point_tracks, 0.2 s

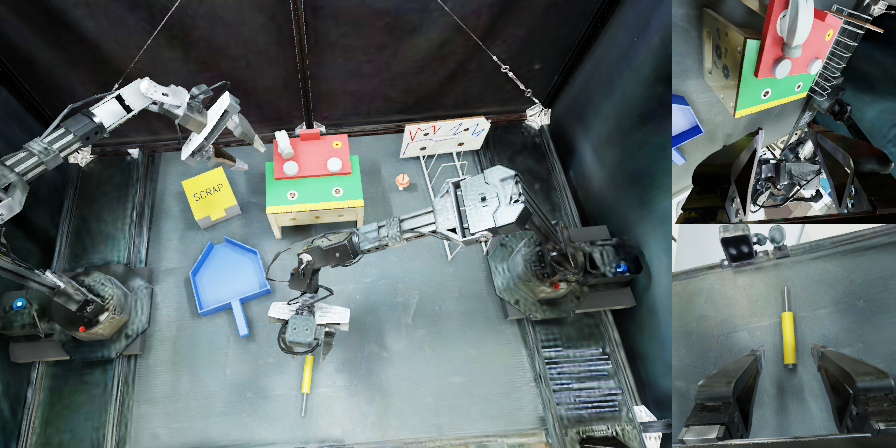R -54 260 896, -5 94 35, -99 -8 8, 46. L -162 -129 887, 72 38 59, 66 -63 -40, 44. Camera 983, -2 -42 -91
0: (310.0, 302.9, 0.855)
1: (324.9, 358.1, 0.894)
2: (291.8, 354.7, 0.899)
10: (197.5, 126.6, 0.817)
11: (262.4, 146.0, 0.875)
12: (243.1, 168.8, 0.900)

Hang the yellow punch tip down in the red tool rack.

0: (308.9, 304.4, 0.849)
1: (323.4, 360.1, 0.887)
2: (290.6, 356.8, 0.892)
10: (198.1, 125.7, 0.816)
11: (263.1, 145.0, 0.874)
12: (243.5, 167.9, 0.900)
